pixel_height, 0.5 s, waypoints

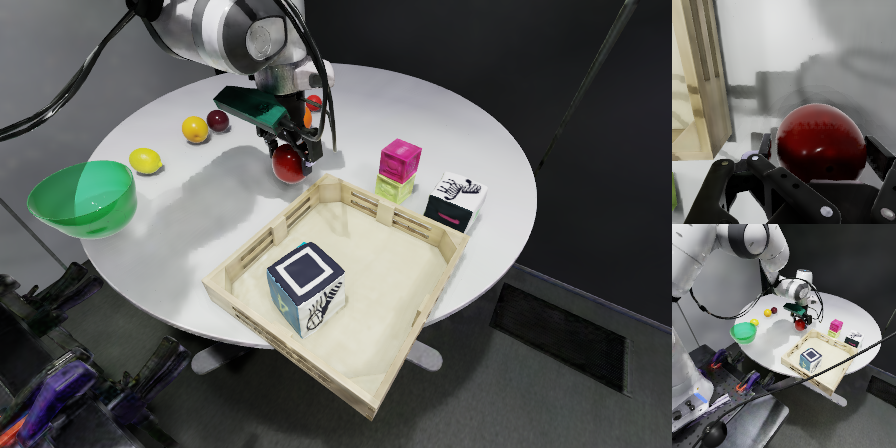R -87 412 558, 0 100 0, -79 0 61, 88. Camera 444, 1 72 69, 100 -1 0

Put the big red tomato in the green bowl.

R291166032500500500444
